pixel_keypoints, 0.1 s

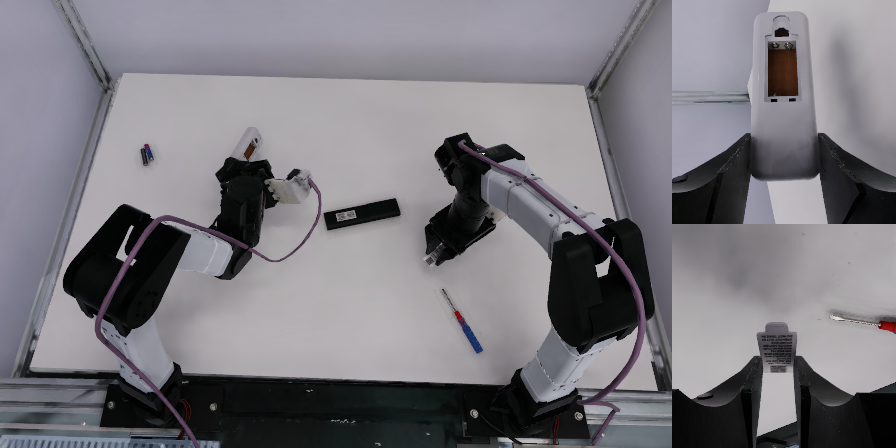R 188 53 971, -1 47 88, 58 72 -38, 24. L -190 -105 1039, 0 -71 71, 31 67 67, 46. Camera 945, 0 -49 -87

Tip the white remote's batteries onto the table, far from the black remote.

R615497500596534498608552502 L410494491432439480418412493
